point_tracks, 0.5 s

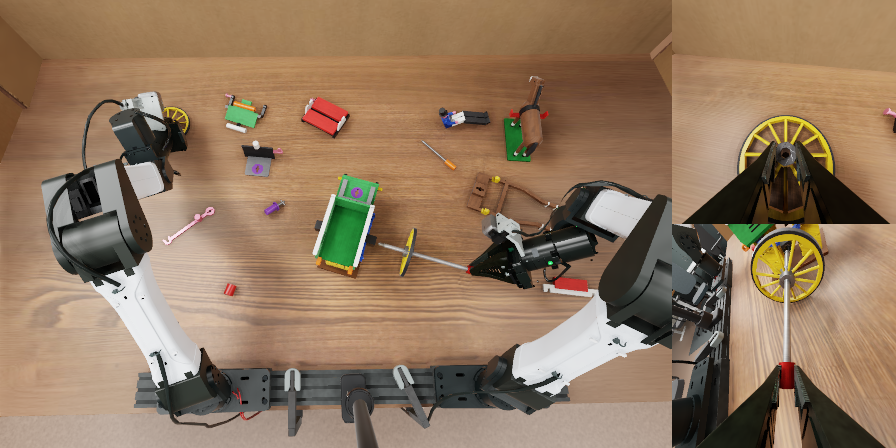R 272 86 741, -79 32 53, 25 -62 74, 16. L -395 -236 889, -16 -65 74, 98 -18 6, 22. Camera 791, 0 -32 -95
0: (543.0, 251.4, 0.678)
1: (476.6, 275.3, 0.728)
2: (476.2, 262.3, 0.755)
10: (155.8, 148.3, 0.799)
11: (174.8, 120.8, 0.890)
12: (156.4, 123.8, 0.888)

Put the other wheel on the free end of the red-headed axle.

0: (543.1, 251.4, 0.678)
1: (476.6, 272.4, 0.734)
2: (476.4, 265.1, 0.748)
10: (142.7, 135.0, 0.726)
11: (161.9, 107.7, 0.816)
12: (152.7, 109.7, 0.817)
